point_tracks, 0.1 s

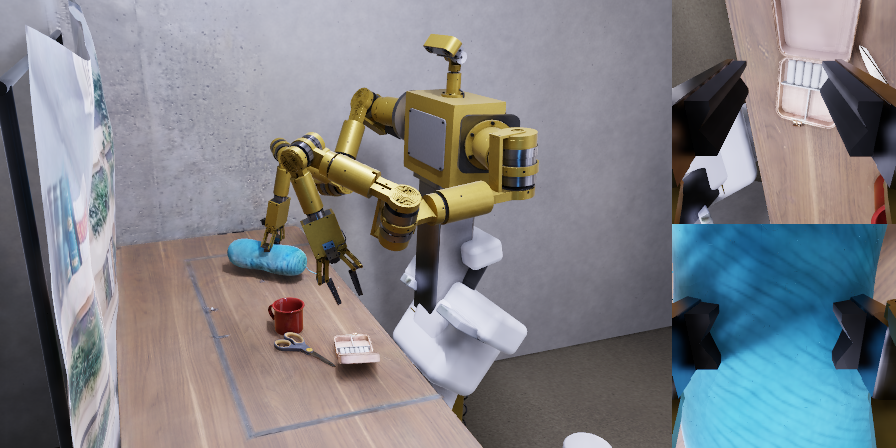R -226 118 2133, -19 89 42, 40 -32 86, 41. L 31 177 1560, 34 87 37, -92 38 -5, 45. Camera 907, 0 -94 -34
0: (275.2, 227.4, 2.083)
1: (265.8, 261.7, 2.107)
2: (274.4, 255.2, 2.159)
10: (331.8, 254.2, 1.515)
11: (336.3, 299.8, 1.558)
12: (360.1, 289.7, 1.561)

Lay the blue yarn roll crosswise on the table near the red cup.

0: (275.1, 226.6, 2.081)
1: (268.3, 258.8, 2.122)
2: (271.2, 256.6, 2.140)
10: (331.8, 254.2, 1.515)
11: (336.1, 299.9, 1.558)
12: (360.3, 289.6, 1.561)
